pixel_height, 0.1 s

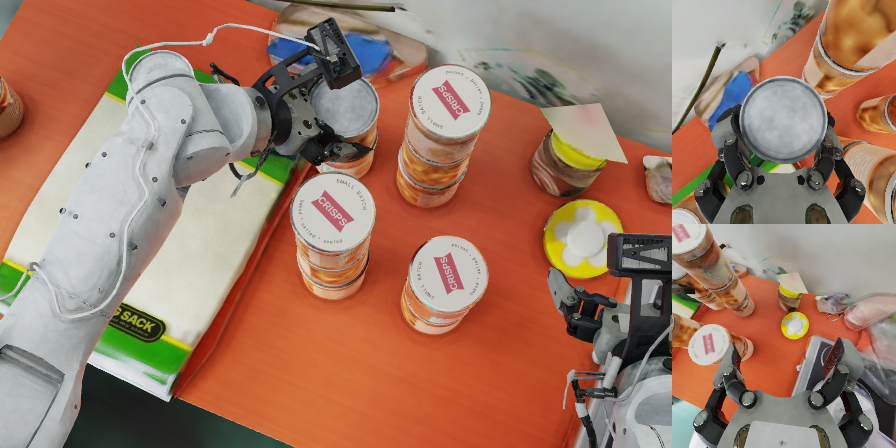R 281 826 205, 2 56 83, 100 1 -3, 120. L 9 919 421, 68 65 35, 46 0 -89, 90. Camera 1051, 0 95 30, 100 0 0

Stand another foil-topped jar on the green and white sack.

L310118153501496499480
